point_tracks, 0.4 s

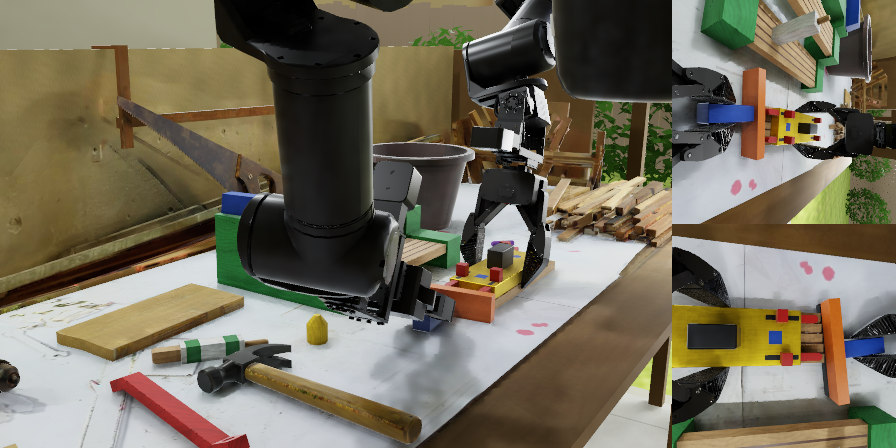R 239 84 1107, -15 99 3, -81 -14 56, 70. L 121 110 964, 43 27 86, 87 11 -47, 24. Camera 351, 0 -97 -23
0: (512.0, 200.5, 1.103)
1: (528.5, 287.2, 1.081)
2: (471.0, 275.9, 1.132)
10: (396.6, 292.4, 0.860)
11: (446.8, 313.4, 0.953)
12: (414.7, 307.6, 0.974)

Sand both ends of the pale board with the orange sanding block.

0: (512.0, 200.5, 1.103)
1: (523.3, 286.2, 1.085)
2: (475.6, 276.9, 1.128)
10: (413.5, 294.5, 0.852)
11: (455.5, 314.7, 0.949)
12: (434.4, 310.9, 0.962)
